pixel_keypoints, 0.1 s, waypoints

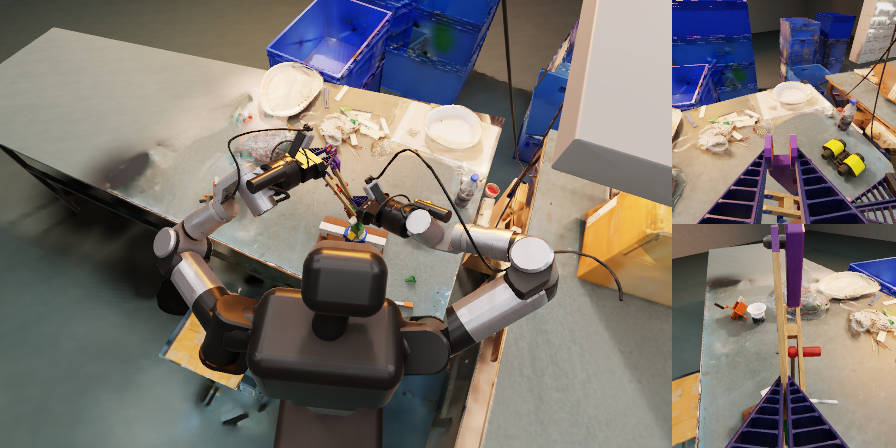R 50 -79 1116, -68 -38 63, 69 -62 36, 5. L -18 -208 1043, 66 -48 58, 73 58 -35, 28. Camera 1221, 1 -49 -87

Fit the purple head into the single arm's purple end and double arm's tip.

R545482500514464502518459499 L462420501495397503490391494
